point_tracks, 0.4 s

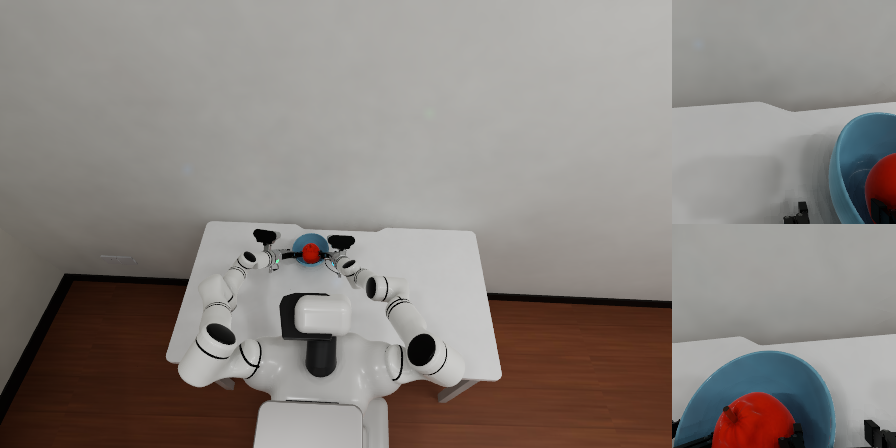R -30 119 1479, -28 -12 95, 96 6 29, 58. L -172 117 1489, 40 -4 92, 91 11 -39, 59. Camera 1344, -2 -56 -83
0: (336.9, 259.2, 1.365)
1: (319.3, 252.8, 1.468)
2: (337.7, 253.4, 1.490)
10: (278.5, 255.8, 1.379)
11: (302.8, 253.8, 1.474)
12: (286.2, 251.1, 1.505)

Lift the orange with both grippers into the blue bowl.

0: (334.6, 261.0, 1.363)
1: (315.9, 255.0, 1.464)
2: (335.1, 255.6, 1.490)
10: (282.0, 256.0, 1.376)
11: (307.1, 254.3, 1.467)
12: (290.0, 251.3, 1.502)
